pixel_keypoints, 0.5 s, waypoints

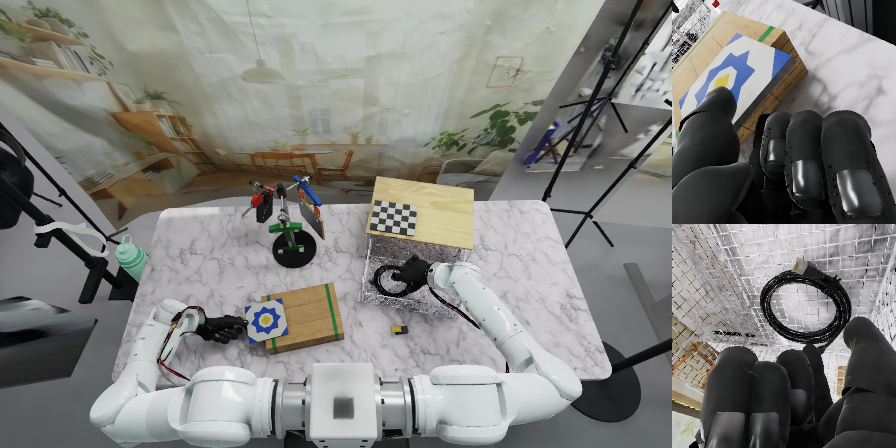R 231 197 1278, -25 70 67, 58 67 -47, 33, tips -2 -122 194, 16 -155 192, 11 -119 114, 15 -111 103, 21 -115 96. L -287 334 1250, 100 0 -3, 2 56 83, 31, tips -31 135 201, -22 165 201, -11 118 119, -7 115 105, 2 117 92. Camera 1290, -3 -56 -83

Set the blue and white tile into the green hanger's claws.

R584555500563578502576600498t500500500i500500500 L380655498419657496415651502t500500500
